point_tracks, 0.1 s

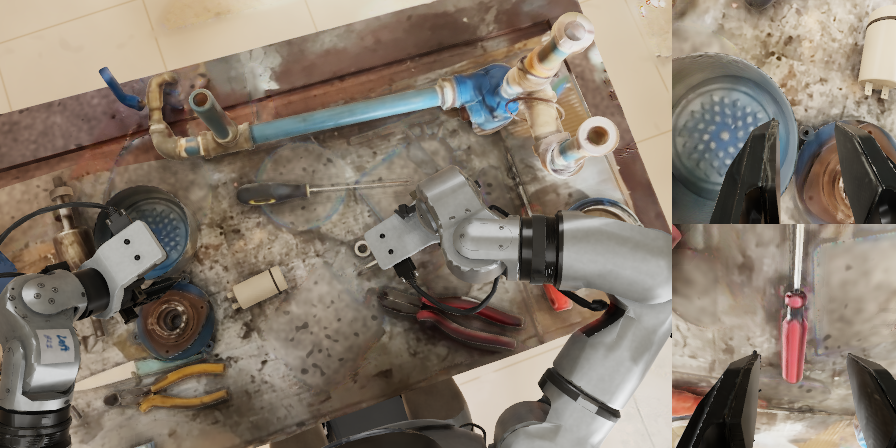R 130 -2 714, 13 11 99, -47 -87 16, 47. L -205 53 683, 48 -16 86, 59 79 -17, 31. Camera 761, 0 -20 -98
0: (444.6, 210.0, 0.596)
1: (452.1, 245.9, 0.709)
2: (425.6, 199.9, 0.719)
10: (80.0, 295.0, 0.579)
11: (177.6, 284.8, 0.679)
12: (155.1, 251.2, 0.687)

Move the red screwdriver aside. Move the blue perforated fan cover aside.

0: (446.6, 212.3, 0.602)
1: (456.2, 247.9, 0.714)
2: (429.5, 202.0, 0.726)
10: (77.1, 292.8, 0.580)
11: (174.9, 282.3, 0.679)
12: (152.3, 248.9, 0.688)
